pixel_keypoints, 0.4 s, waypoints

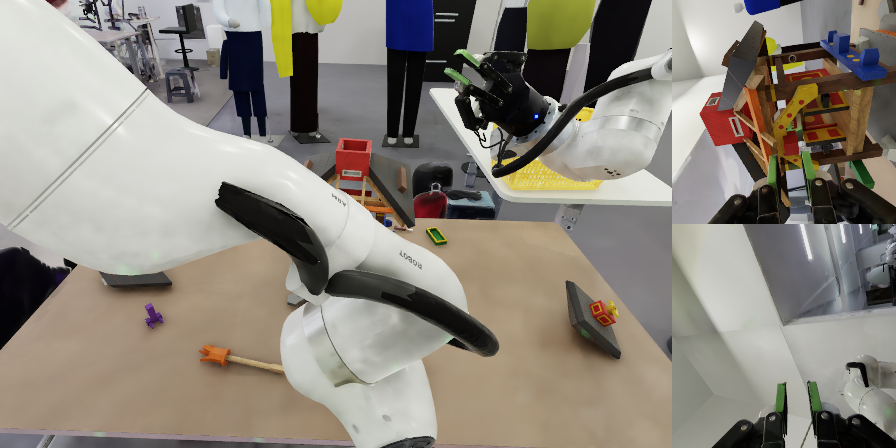R 187 -240 561, -84 -38 -38, -49 82 28, 23. L 27 19 625, -9 -56 82, -3 83 56, 24. Camera 577, 2 -82 -57

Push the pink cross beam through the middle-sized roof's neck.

R674322499631245499614284499 L527598490515537489517509493
